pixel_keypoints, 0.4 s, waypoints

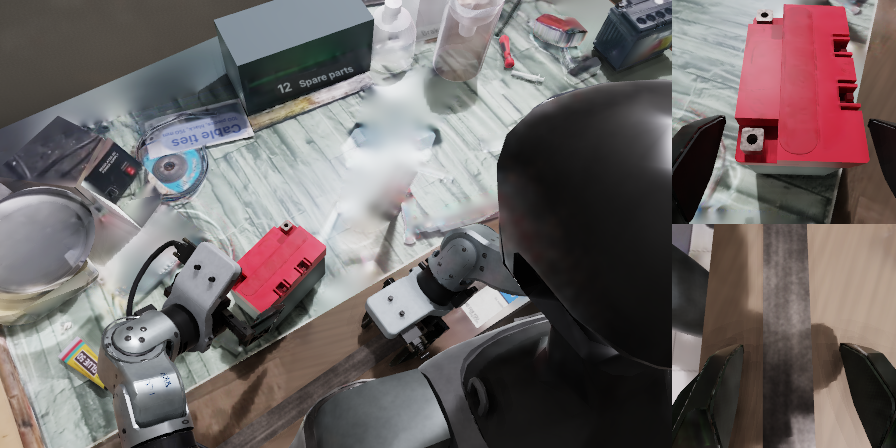R 58 146 696, -52 68 52, -55 -73 40, 52. L -101 75 656, 54 -28 79, 76 57 -32, 82. Camera 701, 0 -46 -89

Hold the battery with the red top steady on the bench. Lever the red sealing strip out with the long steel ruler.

R605590510563710510531646508 L356647534460626531401549529
